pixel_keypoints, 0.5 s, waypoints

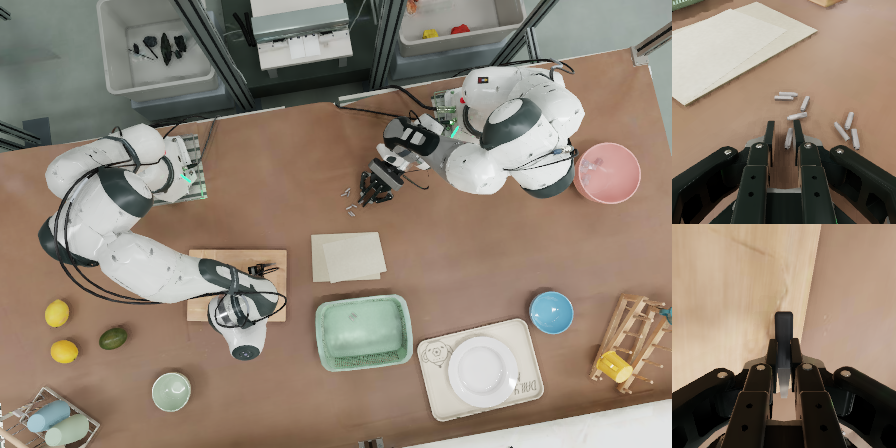R -248 145 1308, -6 -51 86, -13 -85 -51, 12. L 94 -77 1373, -58 67 46, -74 -67 4, 19. Camera 1380, 0 -8 -100

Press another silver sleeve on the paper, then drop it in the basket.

R420602500426570498423562502 L549429501523462501529470501
